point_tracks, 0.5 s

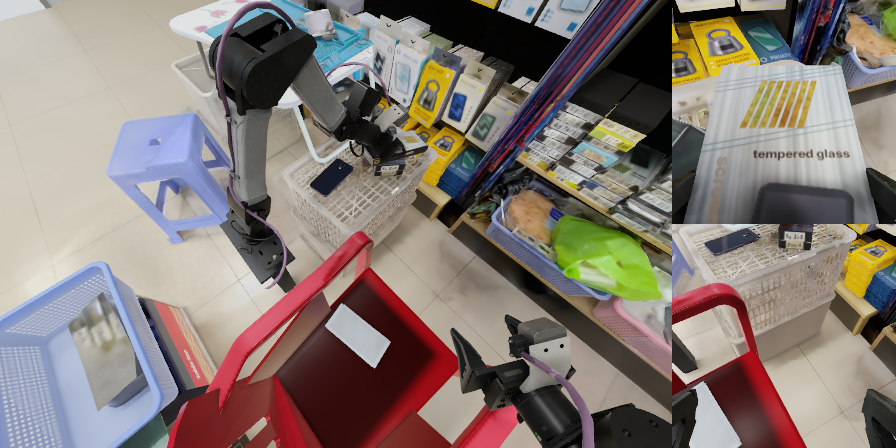R 235 169 383, -18 -53 83, 98 -19 9, 88. L 176 -237 719, 80 6 60, 35 75 -55, 80. Camera 1044, 0 -47 -88
0: (554.8, 422.3, 0.284)
1: (452.5, 338.6, 0.379)
2: (515.8, 322.9, 0.388)
10: (365.9, 132.4, 0.647)
11: (403.9, 154.0, 0.691)
12: (387.3, 134.6, 0.746)

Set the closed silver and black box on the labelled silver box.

0: (554.8, 422.3, 0.284)
1: (452.1, 338.7, 0.379)
2: (516.2, 322.8, 0.388)
10: (364.8, 130.2, 0.660)
11: (400.3, 145.2, 0.720)
12: (381.3, 126.6, 0.761)
